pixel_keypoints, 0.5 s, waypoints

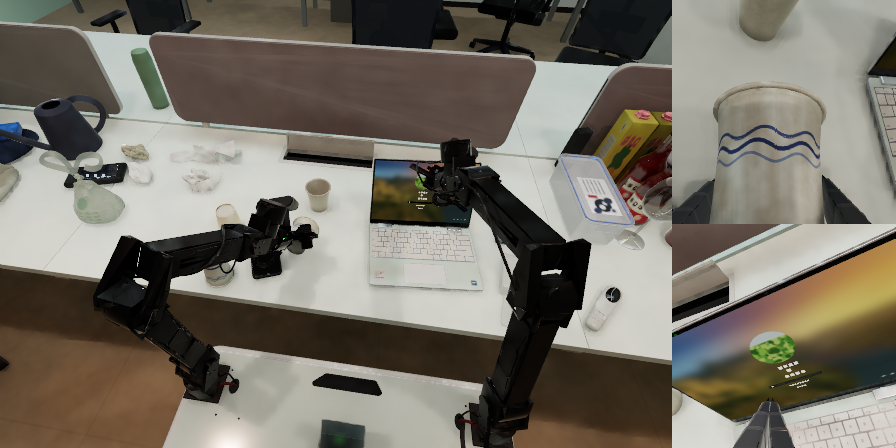R 254 -108 912, -2 -13 99, 88 47 8, 0. L -98 39 931, 38 2 92, 92 -11 -38, 61. Camera 810, 0 -65 -76

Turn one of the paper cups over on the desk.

R612439500593436500600441500 L437508483473519487449536472
